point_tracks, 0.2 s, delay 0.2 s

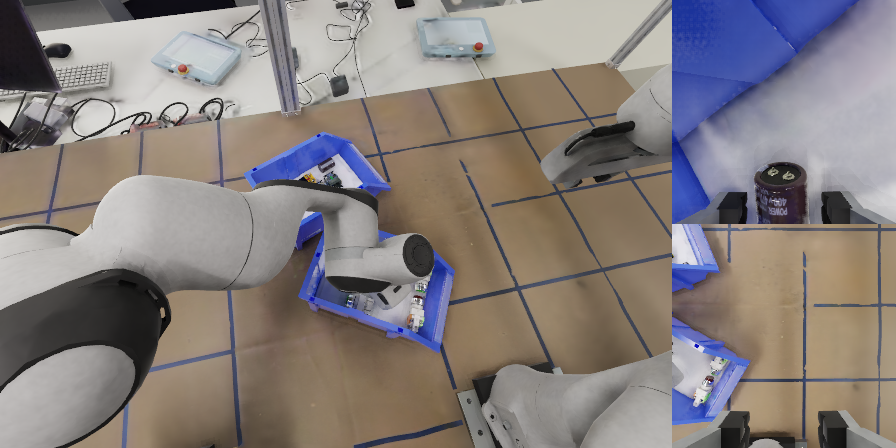R 384 -71 477, 1 41 91, 98 -19 8, 37. L 46 116 763, -31 23 92, 59 81 -1, 42. Camera 799, 0 -41 -91
0: (662.2, 121.2, 0.368)
1: (570.8, 180.8, 0.475)
2: (605.2, 174.1, 0.479)
10: (376.2, 266.2, 0.653)
11: (362.4, 281.8, 0.763)
12: (347.6, 261.4, 0.764)

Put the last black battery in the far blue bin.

0: (662.3, 121.2, 0.368)
1: (570.8, 180.8, 0.475)
2: (605.3, 174.1, 0.479)
10: (375.2, 266.2, 0.657)
11: (356.7, 274.7, 0.768)
12: (351.9, 268.1, 0.768)
